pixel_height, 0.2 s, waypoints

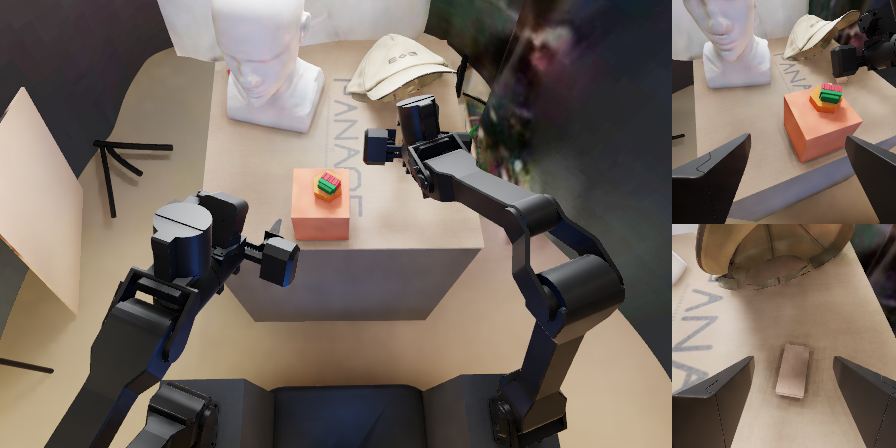R 137 723 504, 0 67 74, 100 4 -3, 58. L -122 588 277, 31 53 79, 93 0 -37, 69. Camera 785, -1 91 41, 100 1 0

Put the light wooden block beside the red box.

R409144053501498495501 L254218196500500500501
